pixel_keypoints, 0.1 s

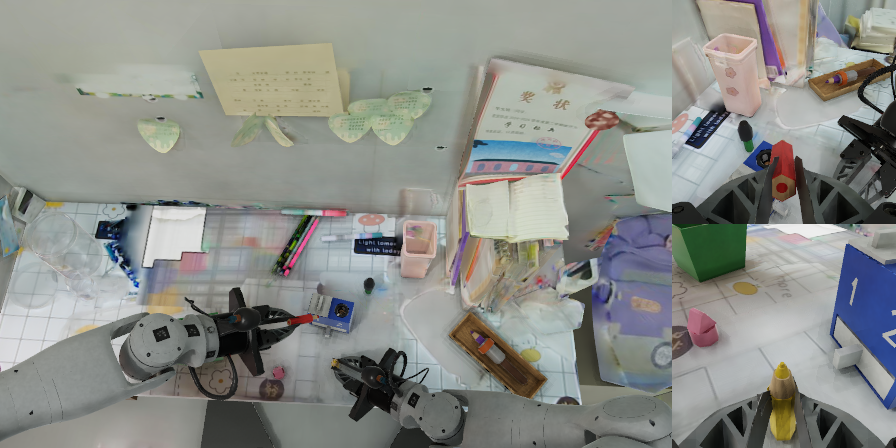R 0 279 1176, -74 -24 63, 54 -77 34, 15. L -72 169 1032, 79 -6 61, 34 87 -36, 14. Camera 1227, -1 -41 -91

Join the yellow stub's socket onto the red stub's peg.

R547746500497714502503702498 L398676503462657503458642497
